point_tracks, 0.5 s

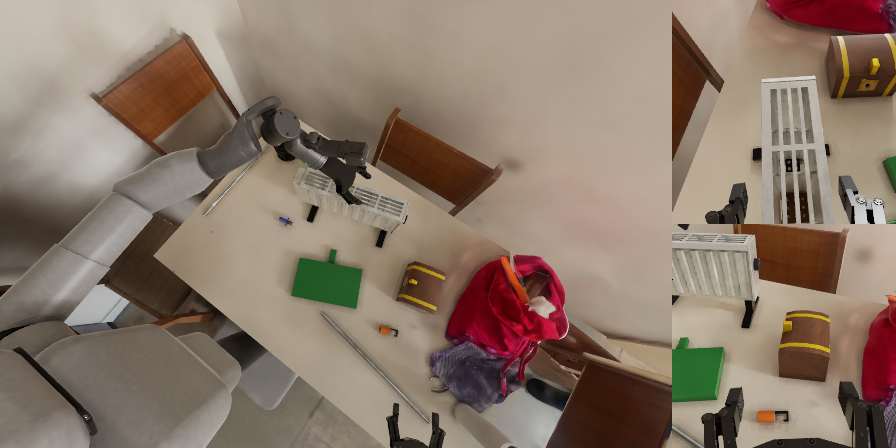R 163 389 520, 20 -82 53, 98 19 -8, 72. L 69 -92 667, 73 42 54, -34 91 -24, 70. Camera 871, 0 -27 -96
0: (413.2, 495.8, 0.457)
1: (393.1, 408.7, 0.524)
2: (438.5, 420.0, 0.516)
10: (328.1, 163.9, 0.603)
11: (357.0, 204.0, 0.656)
12: (367.7, 174.0, 0.678)

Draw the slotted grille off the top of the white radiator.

10: (331.7, 166.4, 0.602)
11: (359.4, 207.0, 0.656)
12: (370.6, 177.1, 0.679)
